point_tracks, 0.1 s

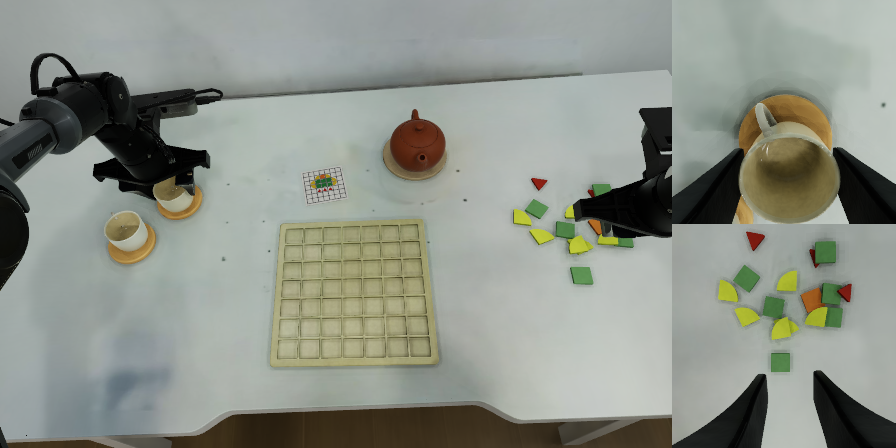R 344 2 573, 8 27 96, 100 -2 -7, 31. L -258 -56 753, 8 39 92, 99 -11 -4, 56. Camera 630, -7 -53 -84
0: (687.0, 191.3, 0.458)
1: (602.0, 225.8, 0.575)
2: (646.8, 224.9, 0.571)
10: (136.3, 146.7, 0.643)
11: (195.5, 185.3, 0.751)
12: (148.2, 190.9, 0.755)

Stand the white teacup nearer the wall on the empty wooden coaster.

0: (686.9, 191.3, 0.458)
1: (601.9, 225.8, 0.575)
2: (646.7, 224.9, 0.571)
10: (135.5, 148.2, 0.646)
11: (190.6, 186.0, 0.755)
12: (151.6, 190.7, 0.757)
